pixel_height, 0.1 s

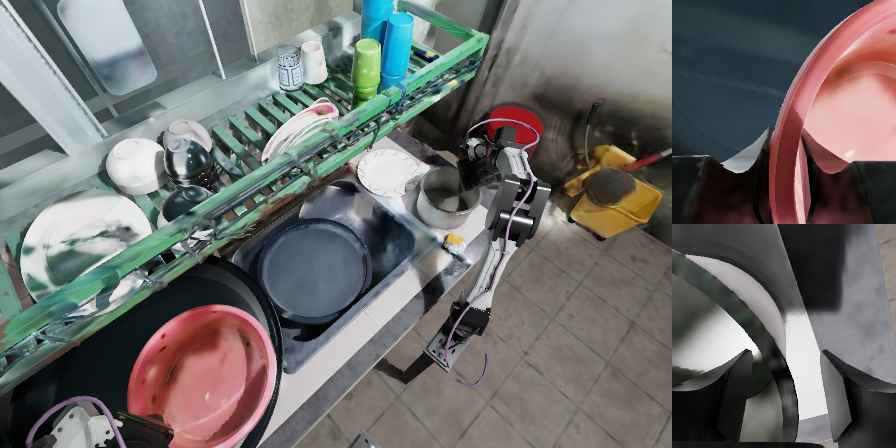R 446 898 722, -20 87 45, 93 3 36, 56. L -321 681 22, -48 66 57, 59 -24 77, 19. Camera 966, 0 84 54, 100 0 0

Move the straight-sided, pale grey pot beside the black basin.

R468186068500500500460 L150425285500500500481
